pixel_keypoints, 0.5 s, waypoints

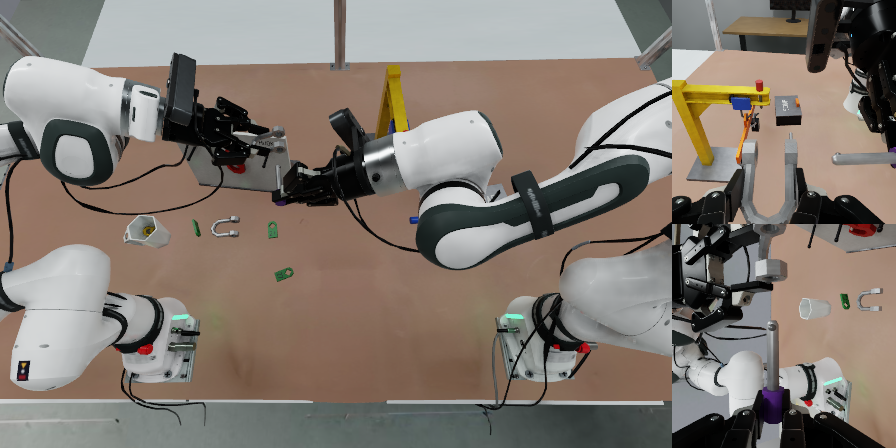R -98 -48 558, -88 22 41, 46 28 84, 18. L -143 -162 605, 86 11 50, 10 92 -37, 46. Camera 935, -1 -36 -93

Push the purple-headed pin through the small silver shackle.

R506413516444438522451445496 L362353500428387512428370488
